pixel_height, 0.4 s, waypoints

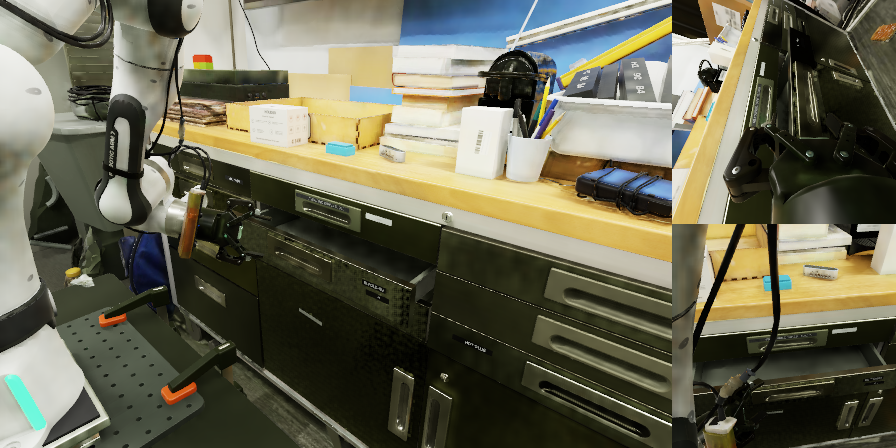R -152 366 810, 98 21 -6, -21 95 -24, 85. Camera 535, 1 38 93, 100 -1 0

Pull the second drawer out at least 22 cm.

R261232164471484538503
